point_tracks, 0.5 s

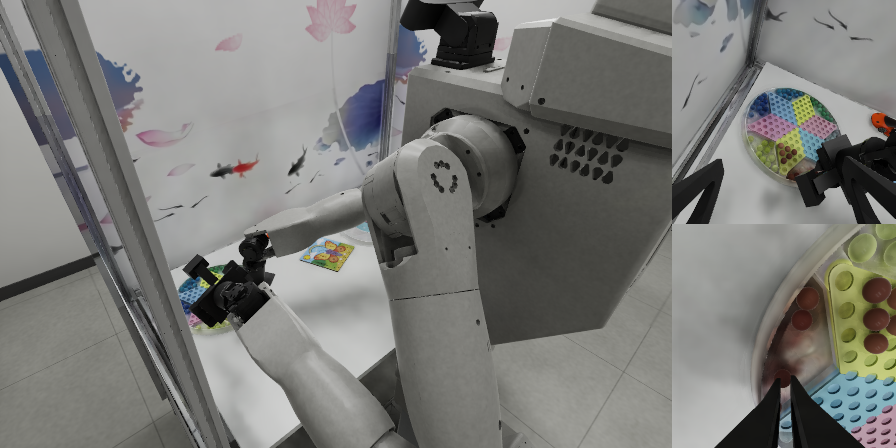R -242 225 1092, -12 81 57, -98 -20 8, 8. L -284 151 841, -60 1 80, 56 -71 43, 89. Camera 830, 0 -83 -56
0: (254.6, 269.6, 1.023)
1: (259.3, 300.4, 1.090)
2: (250.5, 298.4, 1.093)
10: (232.4, 297.3, 0.746)
11: (229.0, 271.6, 0.865)
12: (195.5, 308.7, 0.818)

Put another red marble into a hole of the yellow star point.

0: (251.2, 269.0, 1.014)
1: (256.4, 300.1, 1.081)
2: (247.2, 298.0, 1.084)
10: (231.7, 297.4, 0.745)
11: (228.1, 271.5, 0.864)
12: (194.4, 309.0, 0.816)
